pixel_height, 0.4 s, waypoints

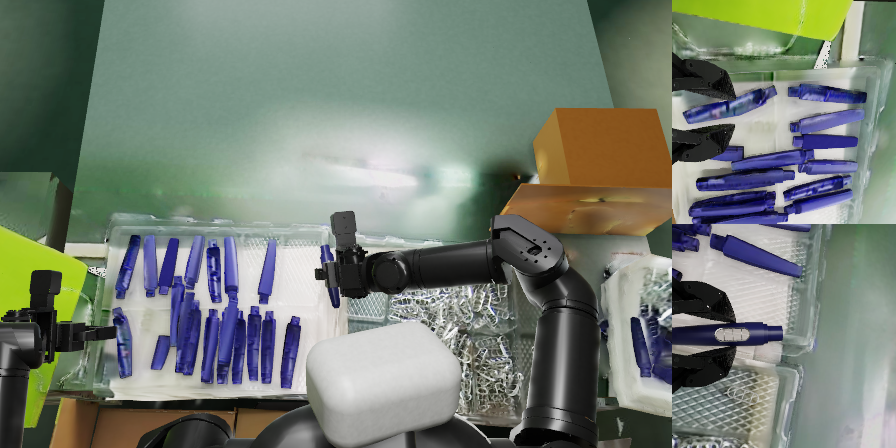R -3 1192 389, -19 93 32, 97 14 18, 31. L -503 1162 239, 24 93 28, 97 -23 -6, 30. Camera 1257, 1 92 40, 100 -1 0

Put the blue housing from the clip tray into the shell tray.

R307269045500512504469 L098332069482497497499
